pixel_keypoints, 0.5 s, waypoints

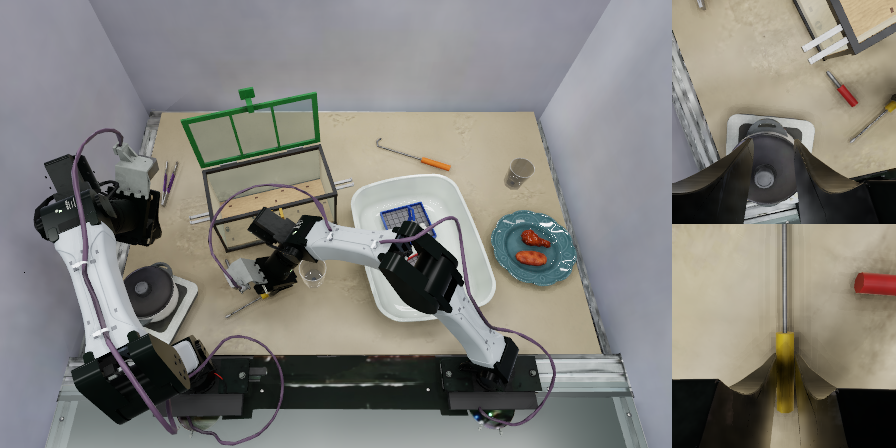R -155 155 1003, -55 65 52, -52 -75 39, 14. L -366 10 852, 12 -11 99, 97 21 -10, 32. Camera 976, 0 -47 -88

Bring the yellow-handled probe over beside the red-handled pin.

R458551499434603501430594495 L277520500329513500302503500
